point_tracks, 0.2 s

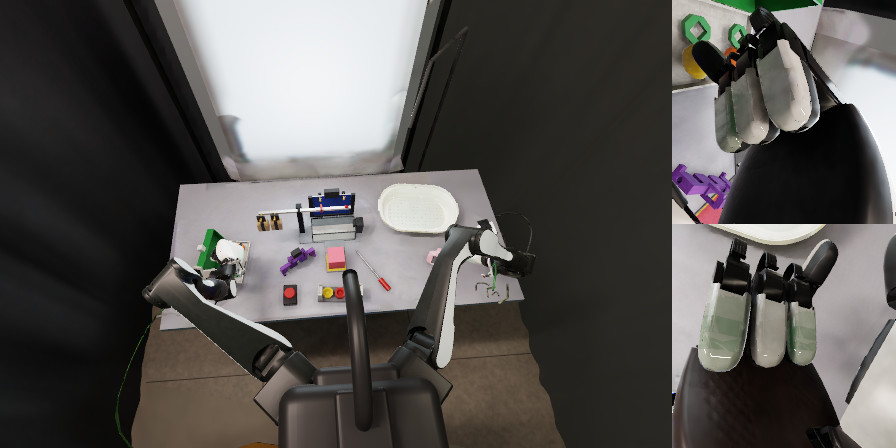R 488 15 1211, 38 -60 70, 73 -27 -63, 32, tips 33 98 73, 37 44 79, 25 72 2, 41 69 -11, 56 66 -23. L -393 157 1235, -2 49 87, 4 -87 49, 39, tips 28 -106 74, 31 -45 82, 11 -76 7, 25 -76 -5, 40 -76 -18. Camera 1219, 1 -50 -87
0: (472.3, 250.8, 1.127)
1: (468.7, 230.3, 1.228)
2: (483.5, 226.3, 1.195)
3: (0.033, 0.098, 0.073)
4: (0.037, 0.044, 0.079)
5: (0.025, 0.072, 0.002)
6: (0.041, 0.069, -0.011)
7: (0.056, 0.066, -0.023)
10: (215.8, 254.2, 1.131)
11: (226.8, 260.6, 1.250)
12: (223.6, 276.1, 1.221)
13: (0.028, -0.106, 0.074)
14: (0.031, -0.045, 0.082)
15: (0.011, -0.076, 0.007)
16: (0.025, -0.076, -0.005)
17: (0.040, -0.076, -0.018)

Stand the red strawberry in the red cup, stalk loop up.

0: (469.1, 250.4, 1.123)
1: (463.5, 230.8, 1.228)
2: (480.1, 226.3, 1.194)
3: (0.033, 0.097, 0.073)
4: (0.037, 0.044, 0.078)
10: (216.3, 255.1, 1.136)
11: (227.4, 260.5, 1.256)
12: (223.9, 277.5, 1.224)
